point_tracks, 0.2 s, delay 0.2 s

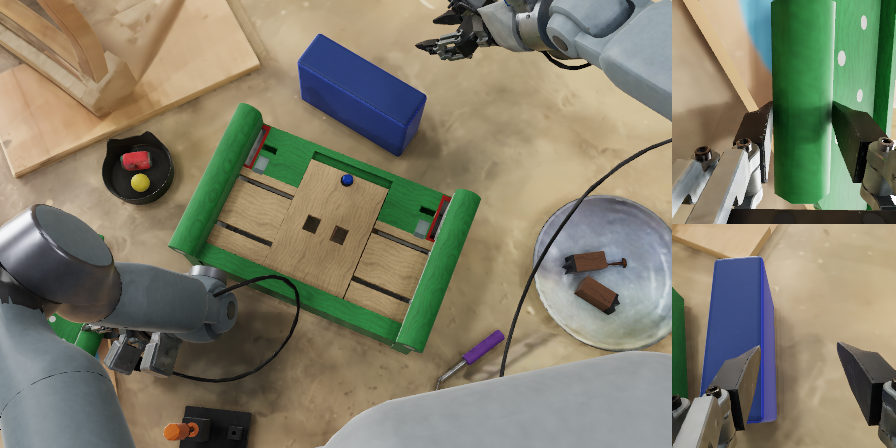R 148 -302 1093, -56 -15 81, 55 -80 23, 52. L -410 183 1177, -73 21 65, -66 -41 -62, 36. Camera 1221, 0 -27 -96
0: (485.3, 27.3, 0.995)
1: (417.4, 50.3, 1.085)
2: (441.3, 16.8, 1.101)
10: (133.6, 323.3, 1.099)
11: (80.5, 326.2, 1.159)
12: (109.5, 336.7, 1.194)

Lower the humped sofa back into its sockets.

0: (485.3, 27.1, 0.995)
1: (417.5, 50.1, 1.084)
2: (441.3, 16.8, 1.101)
10: (128.1, 320.1, 1.064)
11: (77.4, 324.8, 1.128)
12: (100.2, 333.0, 1.155)
